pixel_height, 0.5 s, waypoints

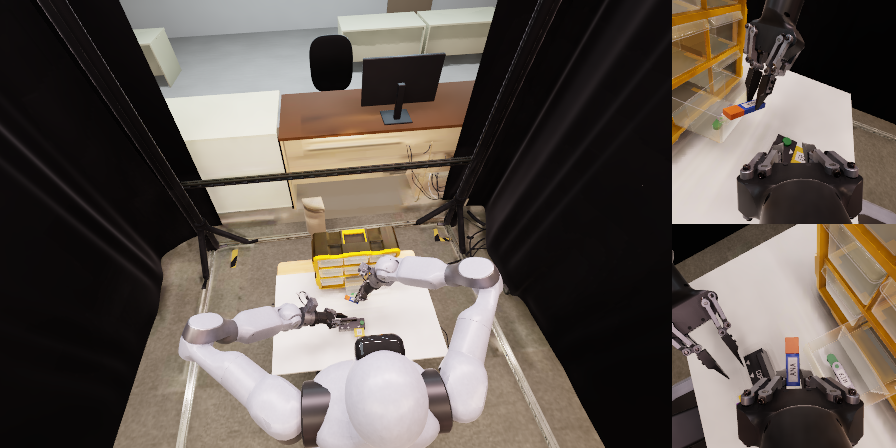R 54 1250 554, -42 91 -3, 32 18 93, 19. L 12 1257 465, 79 59 16, 38 -27 -89, 28. Camera 1383, -2 78 63, 100 3 0

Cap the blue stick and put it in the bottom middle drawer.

R358285147516454474487 L349318067529540512501
